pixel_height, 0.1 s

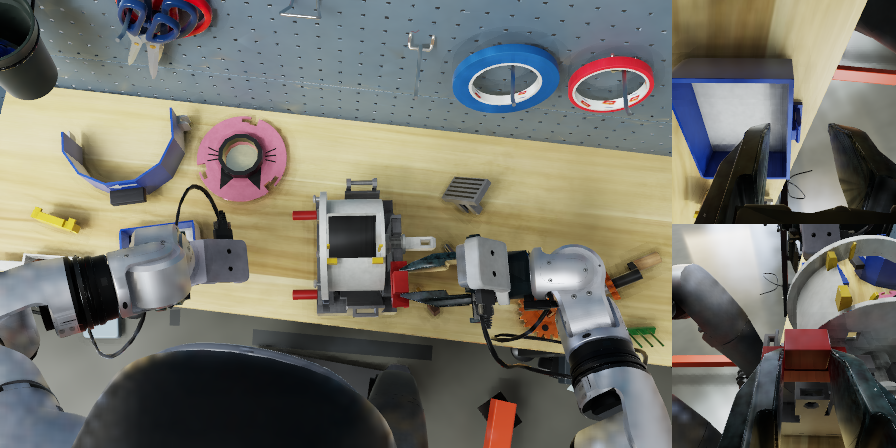R 83 665 91, -95 32 -3, -3 2 100, 24. L -200 751 104, -16 99 -2, 13 0 -99, 35. Camera 811, 0 97 23, 100 0 0

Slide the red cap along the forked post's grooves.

R410274147501501500476 L176281060500500500501
